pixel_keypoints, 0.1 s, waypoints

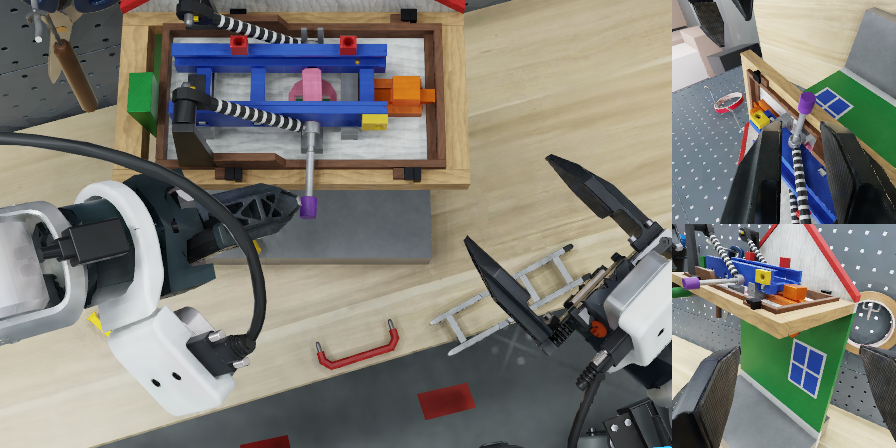R 114 -8 566, -70 -70 11, 71 -70 7, 69. L -37 -8 521, 70 -19 69, -64 26 72, 21. Camera 791, 0 -26 -96

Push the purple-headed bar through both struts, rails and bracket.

R824688498629561499733405501 L249549504411503507457470502
